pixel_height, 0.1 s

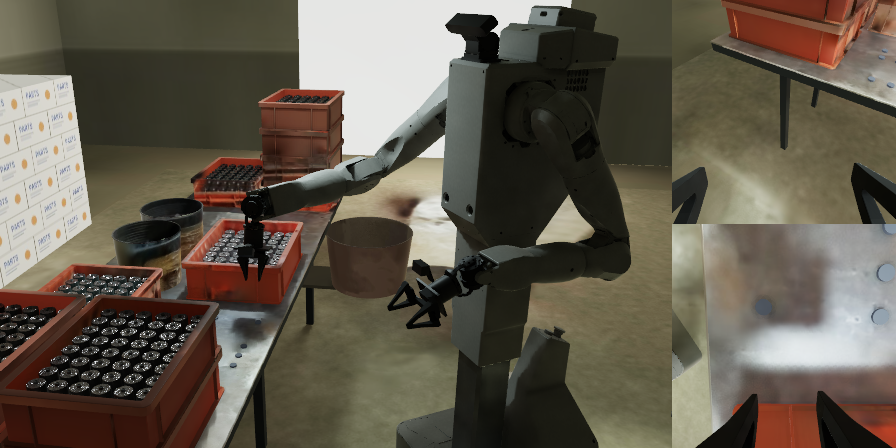R -245 797 1731, -3 97 -24, -99 -1 12, 36. L 155 728 1362, -85 38 -36, -39 0 92, 89. Base. Camera 919, 0 34 94, 100 0 0

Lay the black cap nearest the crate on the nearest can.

R256293087502500499501 L401315191500500500499 B500500500
